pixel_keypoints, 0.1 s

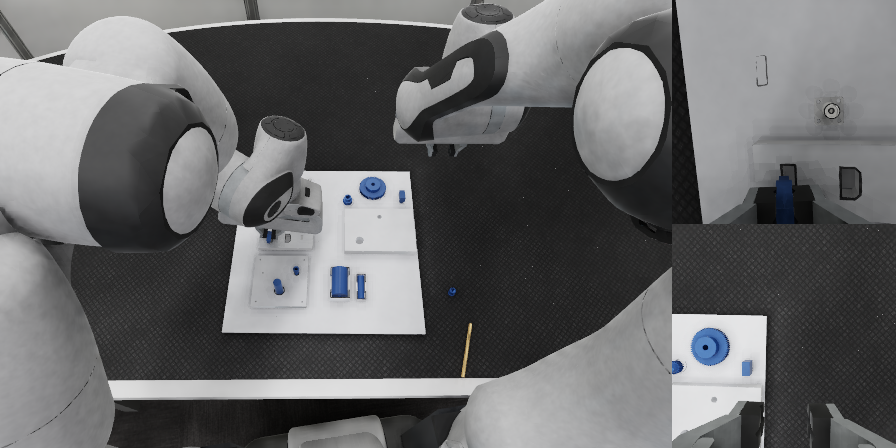R 206 -142 829, 0 52 86, 100 1 0, 25. L -137 19 884, -20 59 78, 98 12 16, 8. Camera 809, 0 -51 -86

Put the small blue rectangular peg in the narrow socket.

R621320500594390500620390500 L440457504440513503430512505
